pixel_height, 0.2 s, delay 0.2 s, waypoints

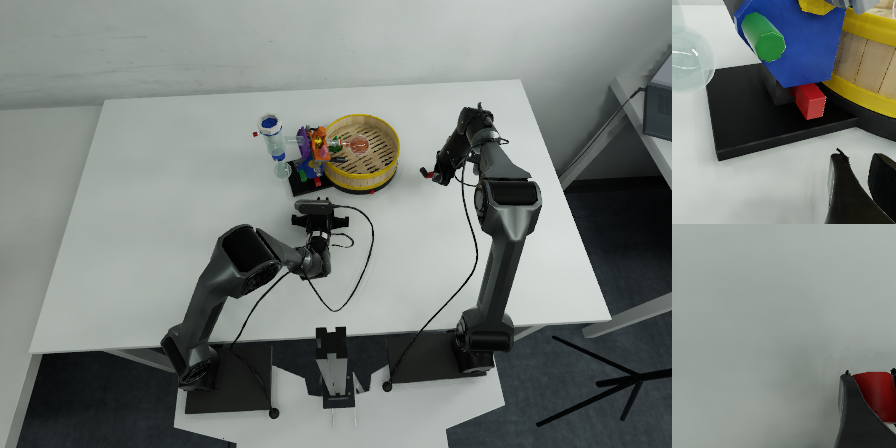R 264 877 604, -16 99 4, -25 0 -97, 20. L -48 890 528, 6 33 94, 100 -1 -6, 15. Camera 924, -1 89 46, 100 1 0

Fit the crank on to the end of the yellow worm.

R438175047500501500486 L322202036500500500501
